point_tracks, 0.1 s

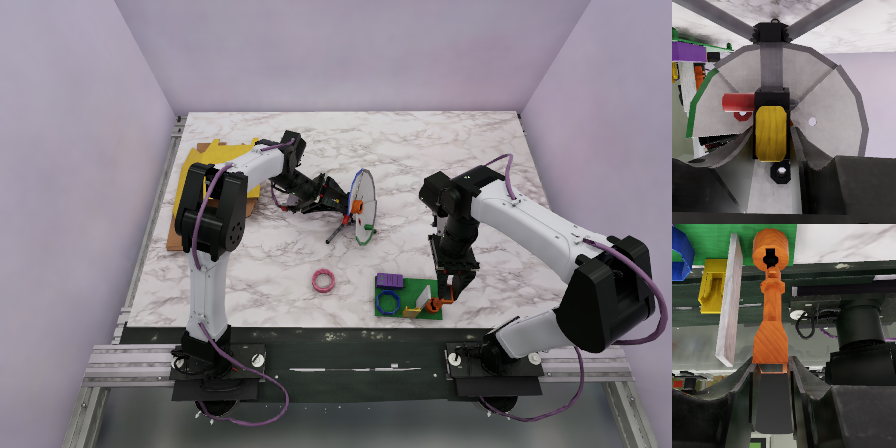R 232 139 730, -1 73 68, 100 4 -3, 24. L 20 -47 877, 76 47 44, 27 -85 45, 26. Camera 848, 0 -48 -88
0: (461.4, 251.3, 0.648)
1: (436.2, 289.9, 0.731)
2: (457.3, 290.8, 0.729)
10: (305.7, 180.1, 0.824)
11: (346.3, 197.6, 0.887)
12: (341.6, 212.8, 0.867)

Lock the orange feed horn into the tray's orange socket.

0: (460.9, 250.6, 0.653)
1: (440.9, 288.6, 0.736)
2: (450.5, 289.1, 0.735)
10: (306.4, 180.3, 0.824)
11: (345.6, 202.4, 0.881)
12: (343.5, 209.0, 0.872)
